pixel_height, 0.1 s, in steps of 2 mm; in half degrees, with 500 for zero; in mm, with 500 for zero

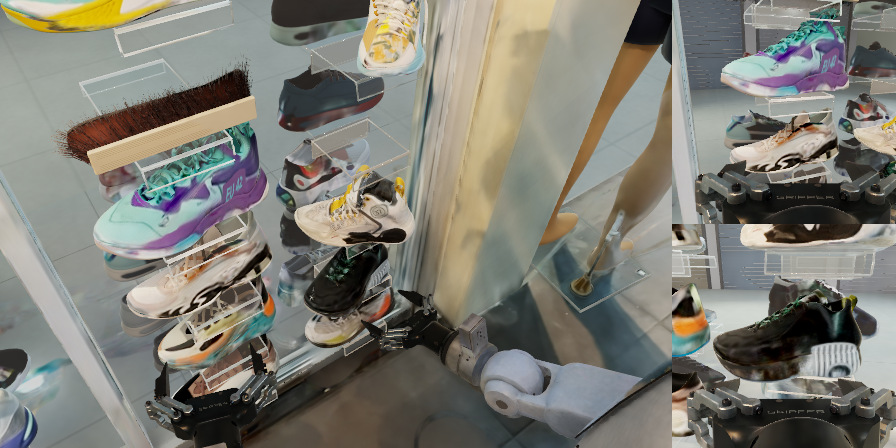R 86 866 646, -67 25 70, 72 0 69, 103. L -163 607 378, -26 22 94, 96 -1 27, 103. Camera 1294, 0 70 71, 100 0 0

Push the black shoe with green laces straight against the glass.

R380305214500500500500 L204346350501499501500
